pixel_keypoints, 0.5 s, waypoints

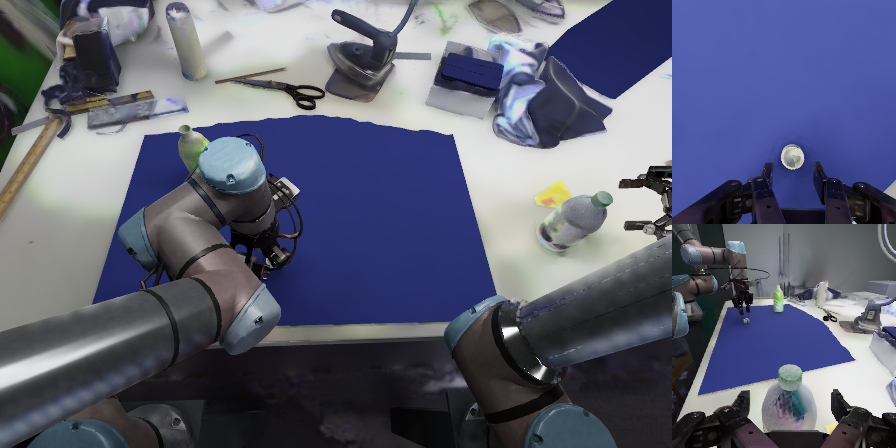R 541 -38 677, -87 1 49, 24 -87 44, 87. L -138 61 724, -2 45 89, 72 62 -29, 46. Camera 745, 2 -45 -89

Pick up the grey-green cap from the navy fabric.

R863466500786509498780434502 L430516561450567552428535553
